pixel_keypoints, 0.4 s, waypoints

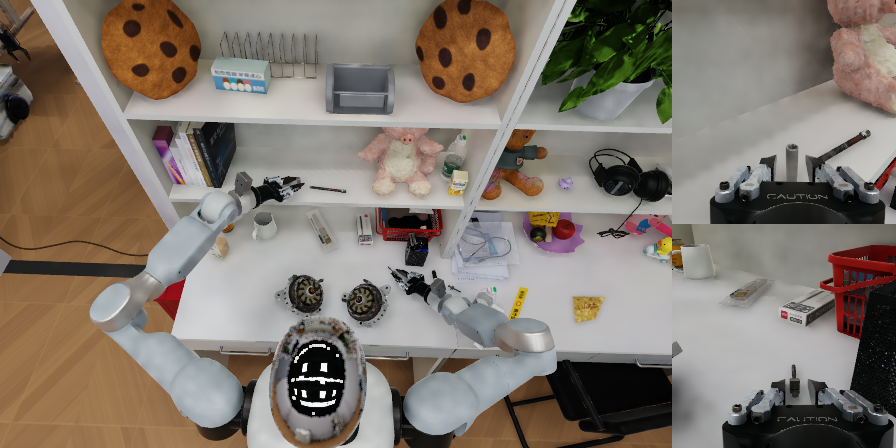R 226 185 1527, -59 -34 73, 76 -53 37, 25. L -121 -137 1300, 69 -32 65, 67 62 -41, 32. Camera 1368, 1 -57 -82

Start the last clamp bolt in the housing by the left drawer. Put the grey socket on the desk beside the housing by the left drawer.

R582594500556576501562568499 L433452500467443502459431499
